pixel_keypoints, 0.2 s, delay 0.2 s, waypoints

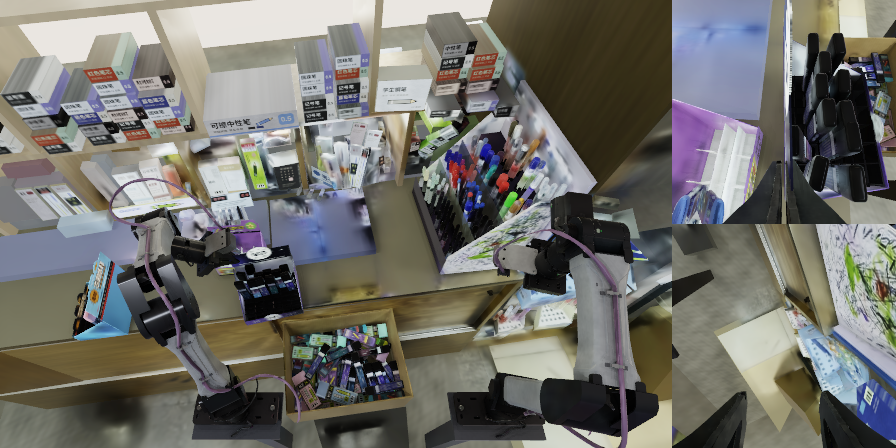R 417 113 795, 7 38 92, 24 -90 35, 40. L -271 95 983, 73 25 63, 21 80 -56, 2. Camera 1016, -3 -56 -83

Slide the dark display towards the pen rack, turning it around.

R719555499692597501693562498 L356536505400555504400548500
